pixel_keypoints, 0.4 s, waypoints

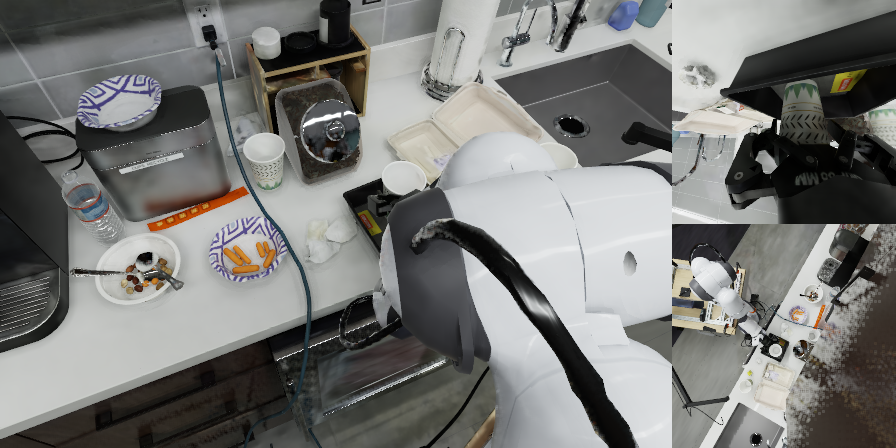R 134 -65 897, -9 -32 94, -99 9 -6, 88. Camera 758, 0 -59 -81

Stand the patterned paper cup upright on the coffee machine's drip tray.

R579476495587448495540455495
